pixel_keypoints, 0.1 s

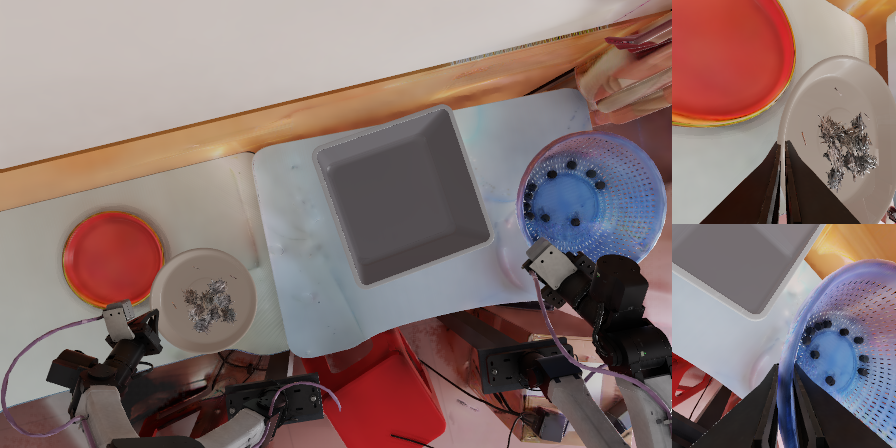R 387 58 880, -25 -51 82, 62 -74 -27, 12. L -400 199 1015, 15 -56 81, 92 -22 -33, 3. Camera 1109, 6 2 -100

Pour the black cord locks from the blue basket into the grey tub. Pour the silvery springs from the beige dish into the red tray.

R747606497699550494708539498 L290701500322634501315637499
